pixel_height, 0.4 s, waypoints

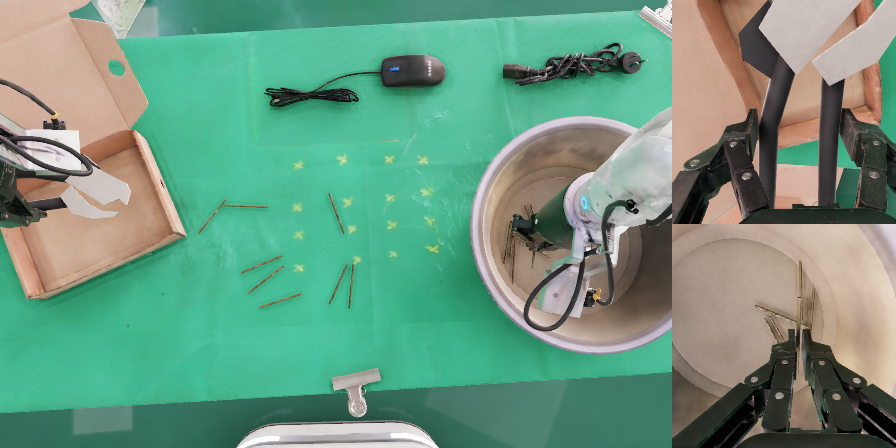R 285 848 109, 5 100 -4, -98 6 17, 6. L -395 776 171, -4 100 2, 14 2 -99, 64. Camera 953, 0 99 16, 100 0 0

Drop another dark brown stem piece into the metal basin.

R496249141496498501511 L035189177500500500459
